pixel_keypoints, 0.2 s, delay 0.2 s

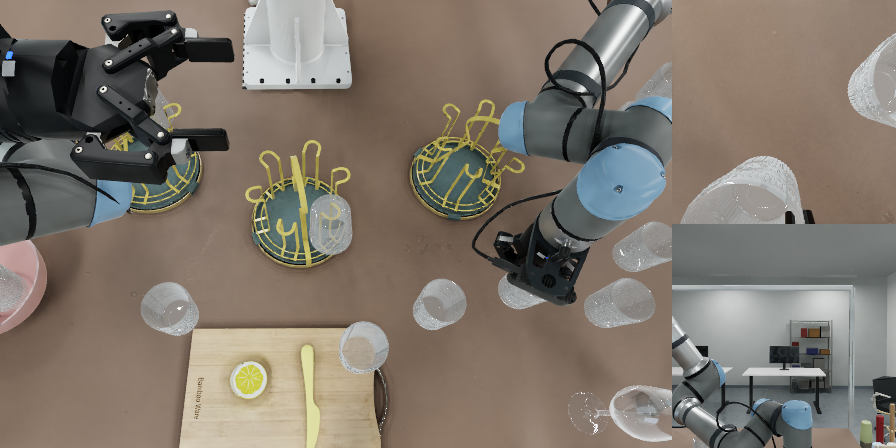R -83 -105 343, 100 -2 8, 5 91 -40, 88. L 314 82 751, -1 43 90, -89 -41 19, 9. Camera 815, 7 -41 -91

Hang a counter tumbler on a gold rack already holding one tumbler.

R240304500 L725516445684557453696564454
